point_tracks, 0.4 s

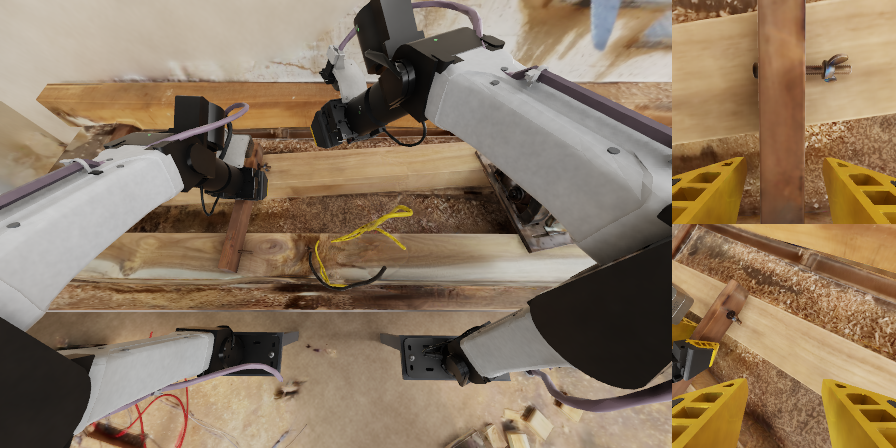R -7 -177 450, -53 -3 85, 79 -38 48, 49. L -203 -84 531, 3 0 100, 100 6 -3, 50. Camera 553, -1 -40 -92
0: (373.8, 109.1, 0.349)
1: (317.6, 136.4, 0.433)
2: (346.0, 129.8, 0.467)
10: (219.1, 176.9, 0.411)
11: (262.4, 188.3, 0.530)
12: (232.3, 186.6, 0.532)

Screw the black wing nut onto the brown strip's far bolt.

0: (373.8, 109.1, 0.349)
1: (317.3, 136.5, 0.433)
2: (346.2, 129.7, 0.467)
10: (197.9, 169.0, 0.351)
11: (252.1, 183.3, 0.470)
12: (218.0, 181.4, 0.472)
